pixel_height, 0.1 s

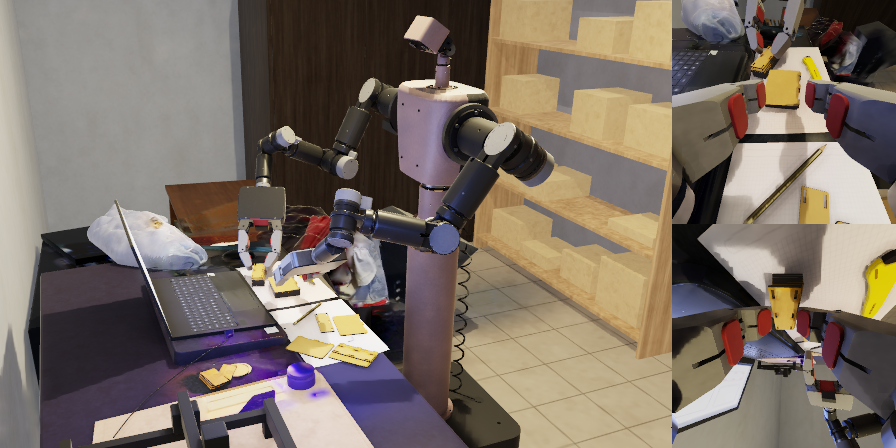R -232 821 1872, 0 71 -71, 100 -1 -1, 32. L -122 794 1737, -32 57 76, 93 4 37, 65. Camera 859, 0 34 94, 100 0 0

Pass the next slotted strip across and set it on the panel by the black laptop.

R258266042500500500499 L292277067500500500499
